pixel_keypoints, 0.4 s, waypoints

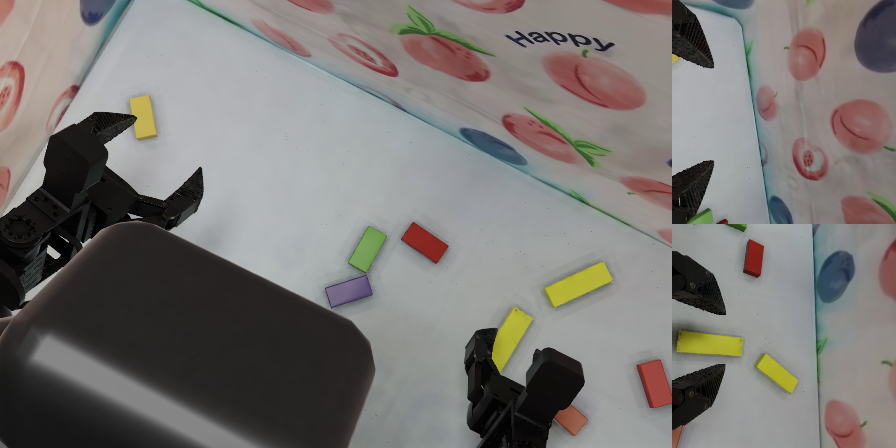R 228 153 1069, 23 -44 87, 89 45 0, 56. L -186 -100 978, 49 -53 69, 79 61 -9, 95. Camera 1168, 0 -17 -99

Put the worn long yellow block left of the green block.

R674739550649656553693699555
